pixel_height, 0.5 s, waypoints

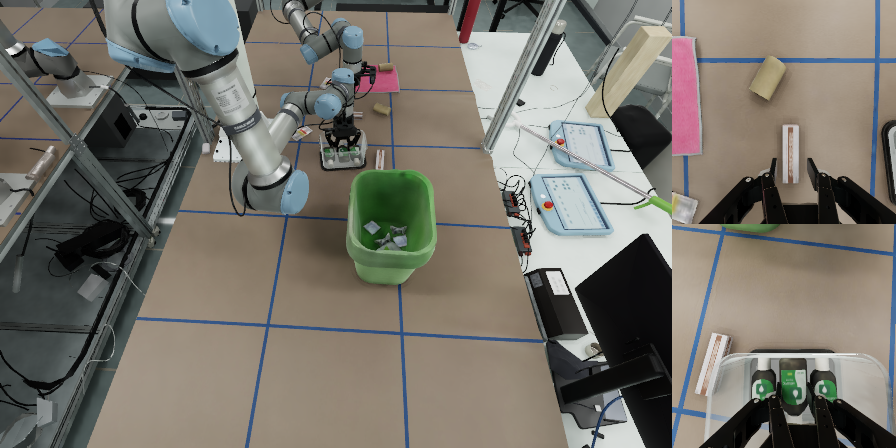R 20 976 1028, 1 99 -10, -100 0 -8, 40. L 58 959 1293, 0 100 0, -5 0 -100, 49. Camera 1021, -1 82 57, 100 1 0

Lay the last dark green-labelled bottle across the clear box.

R343154028500499500488 L351106062500500500499
